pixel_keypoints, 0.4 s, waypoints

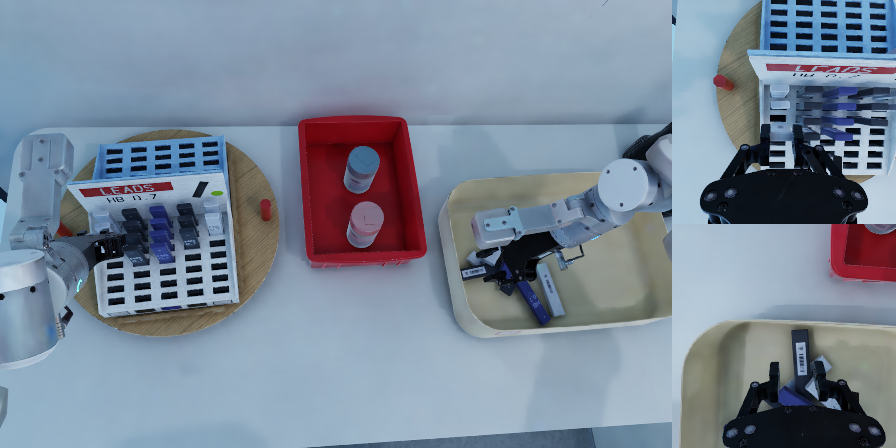R 233 61 846, -47 40 79, -20 -92 35, 31. L -301 18 700, -16 -20 97, 99 -10 14, 19. Camera 868, 10 -35 -93

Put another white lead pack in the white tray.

R711515506658584508647536506 L229548509270514507248518509
